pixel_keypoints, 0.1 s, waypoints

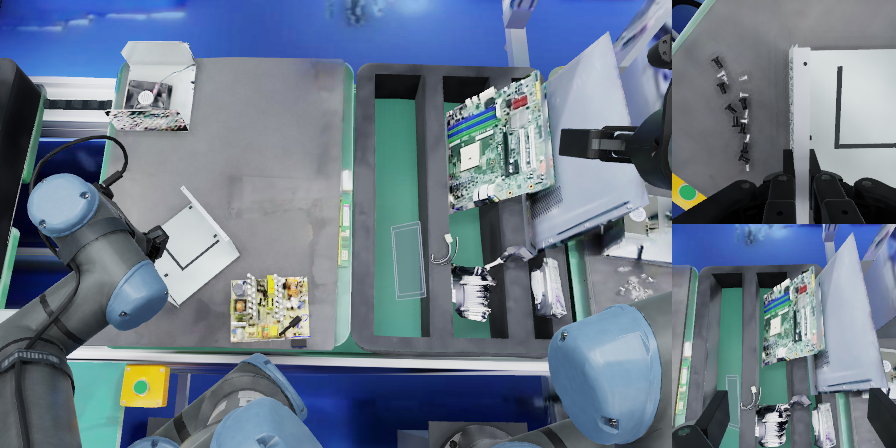R 301 -88 608, 2 -18 98, 100 4 -1, 88. L -319 76 940, 0 32 95, 75 -63 22, 9. Camera 992, 0 -32 -95

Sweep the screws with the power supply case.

R837386500723377500825382500 L304517508332544506323554508
